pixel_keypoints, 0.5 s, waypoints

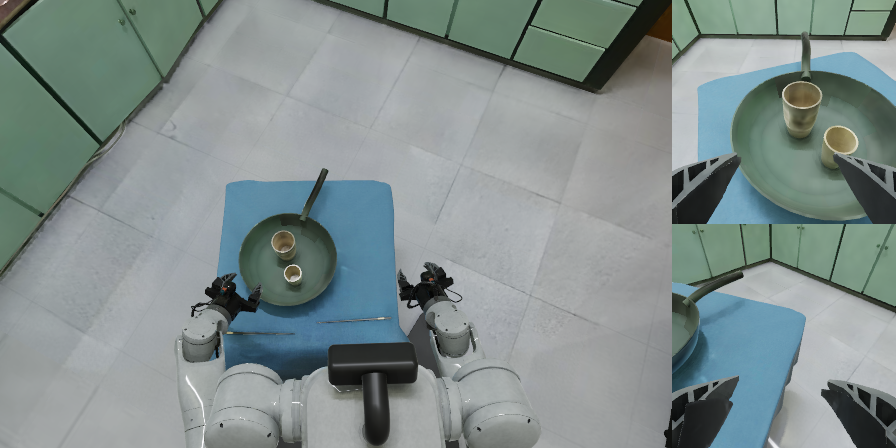R 224 132 1235, -21 -53 82, 96 -28 7, 70. L -258 163 1242, 27 -45 85, 94 32 -13, 72. Camera 1412, -2 -38 -92

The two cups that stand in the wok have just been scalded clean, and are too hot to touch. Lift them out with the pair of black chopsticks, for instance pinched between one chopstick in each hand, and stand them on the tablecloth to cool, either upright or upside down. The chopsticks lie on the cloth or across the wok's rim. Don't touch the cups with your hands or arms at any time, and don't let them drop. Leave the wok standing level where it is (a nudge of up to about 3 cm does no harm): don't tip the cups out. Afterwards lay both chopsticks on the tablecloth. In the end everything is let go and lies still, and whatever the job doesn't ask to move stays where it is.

R576625518542597512567577518 L383629494420603493395584495
